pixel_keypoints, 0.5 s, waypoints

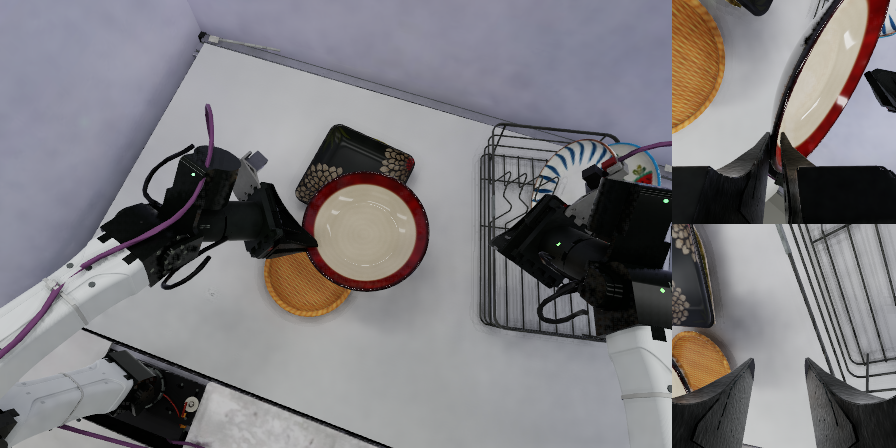R 265 35 598, -5 -26 96, 81 56 19, 40. L -45 26 620, 75 -1 66, 59 -45 -67, 8. Camera 774, 0 -33 -94

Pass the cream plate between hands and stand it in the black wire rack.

R700617467621546441642583473 L403530504475522510468530501
